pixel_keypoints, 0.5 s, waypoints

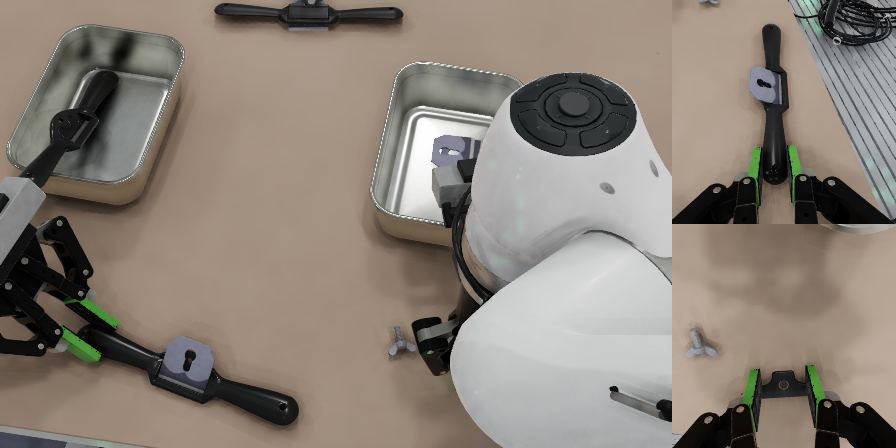R 128 123 802, -1 54 84, 98 -17 12, 44. L -212 96 812, 65 60 46, -37 79 -50, 26. Camera 752, 0 -54 -84

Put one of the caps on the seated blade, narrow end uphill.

R639604456597701470649689464 L147545500250685506266645495
